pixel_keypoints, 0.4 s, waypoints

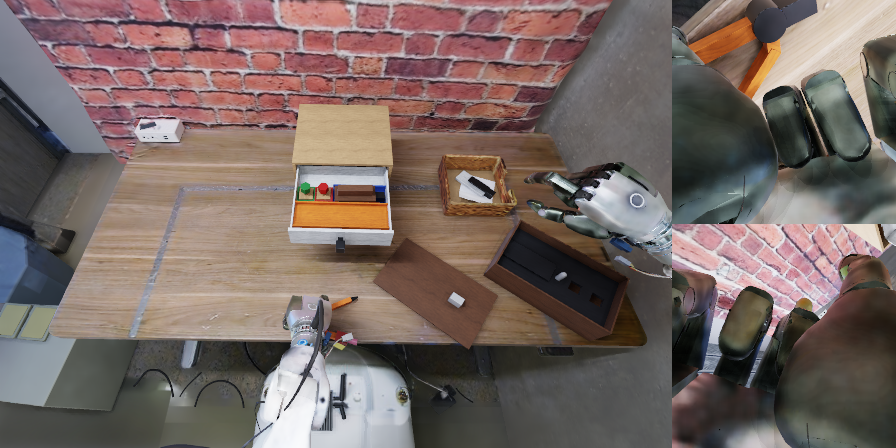R 337 -54 559, -72 -11 68, 37 77 52, 34, tips 41 -139 241, 42 -183 241, 32 -140 150, 53 -143 143, 67 -149 120. L -43 241 760, 0 52 86, -16 -85 51, 84, tips -18 121 242, -18 219 239, 4 149 142, 22 154 133, 41 162 118. Camera 833, 0 -52 -85

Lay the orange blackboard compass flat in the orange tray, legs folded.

R787458500694435503696470498t500500500 L480627554480617547486685545
